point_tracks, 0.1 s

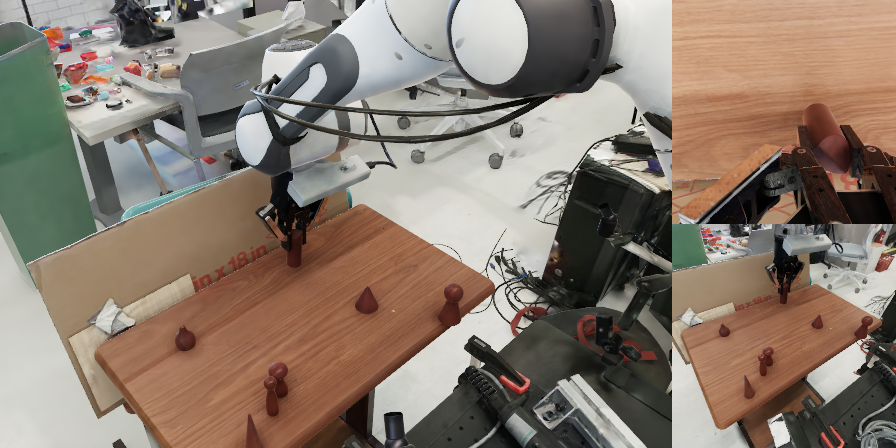R -73 28 1020, -3 80 60, -76 37 -54, 27. Camera 713, 0 -80 -60
0: (293.2, 181.6, 0.948)
1: (304.6, 234.7, 1.032)
2: (283.0, 245.3, 1.007)

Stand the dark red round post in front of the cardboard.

0: (272.3, 188.5, 0.919)
1: (282.1, 245.8, 0.996)
2: (272.3, 250.6, 0.985)
